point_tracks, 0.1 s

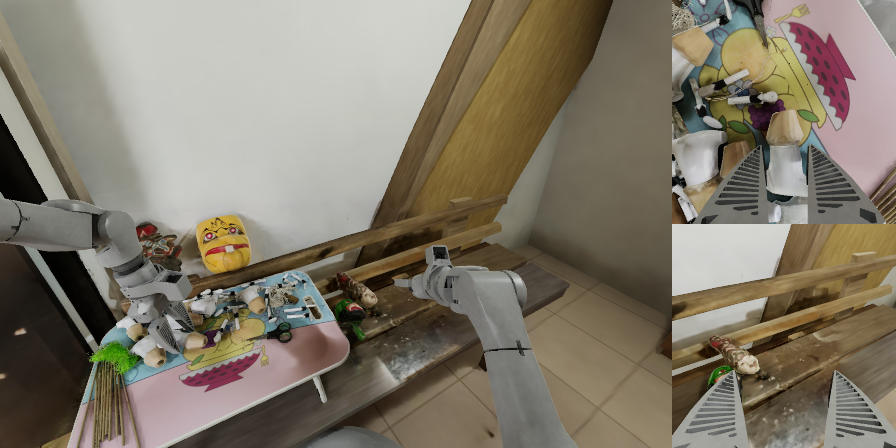R 250 180 832, 0 18 98, 100 1 -1, 119. L -397 294 699, 16 85 51, -5 52 -85, 56. Base. Camera 639, 0 -86 -50
0: (430.6, 284.0, 0.714)
1: (394.7, 282.4, 0.832)
2: (440.0, 282.9, 0.831)
10: (159.2, 305.5, 0.639)
11: (173.7, 351.5, 0.667)
12: (189.6, 325.4, 0.732)
base: (0.000, 0.000, 0.000)

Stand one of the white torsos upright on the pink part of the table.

10: (160.3, 307.0, 0.641)
11: (174.8, 352.7, 0.669)
12: (190.4, 326.7, 0.734)
